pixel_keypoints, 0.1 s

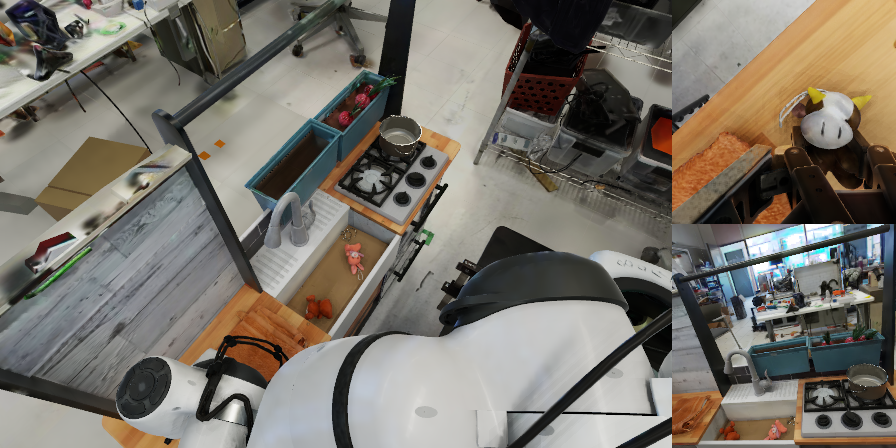R -216 385 721, 3 57 82, -96 24 -13, 34. Camera 841, 0 -54 -84

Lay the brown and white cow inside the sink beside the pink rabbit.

R374755449400771454389776460
